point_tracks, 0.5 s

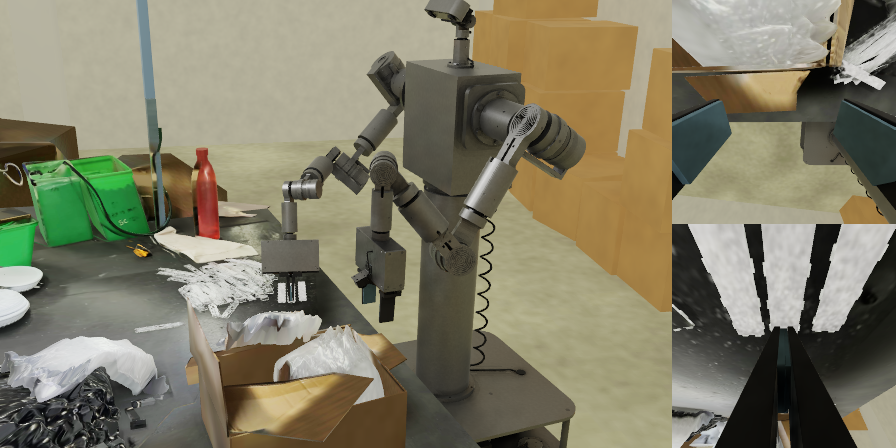R -119 191 1976, 2 100 0, 100 -2 6, 0. L 85 169 1526, -2 94 33, -34 -31 89, 82. Camera 876, 0 -94 -34
0: (290.2, 250.9, 1.976)
1: (287.4, 296.1, 1.975)
2: (294.9, 295.9, 1.977)
10: (379.8, 251.7, 1.486)
11: (368.0, 296.3, 1.571)
12: (387.4, 316.8, 1.481)

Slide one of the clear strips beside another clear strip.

0: (290.2, 244.3, 1.997)
1: (287.6, 289.1, 1.996)
2: (295.0, 288.8, 1.997)
